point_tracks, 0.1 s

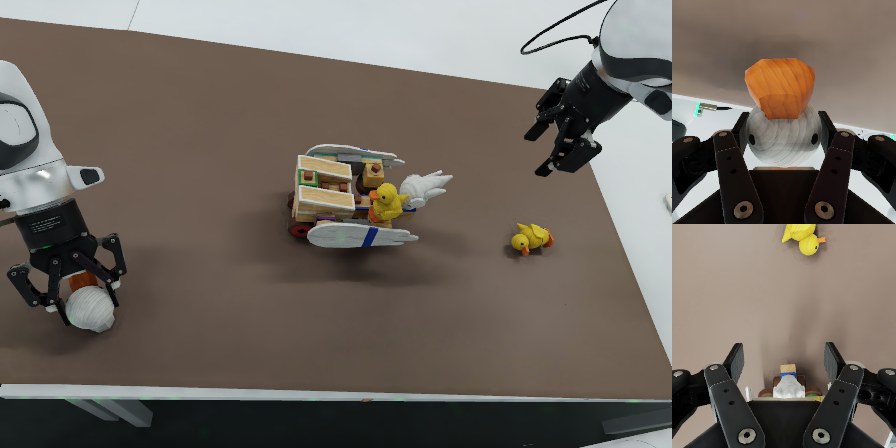R 323 -112 710, -27 51 82, -1 85 -53, 72. L -357 126 642, 22 92 32, 87 -33 37, 63. Camera 714, 16 -52 -84
0: (590.8, 100.1, 0.611)
1: (529.3, 133.7, 0.734)
2: (542.6, 177.3, 0.686)
10: (57.4, 235.2, 0.604)
11: (121.5, 299.0, 0.657)
12: (61.0, 321.9, 0.627)

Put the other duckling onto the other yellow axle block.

0: (590.8, 100.0, 0.611)
1: (529.3, 133.7, 0.734)
2: (542.7, 177.4, 0.686)
10: (57.3, 235.4, 0.604)
11: (107.2, 304.7, 0.649)
12: (76.2, 316.4, 0.634)
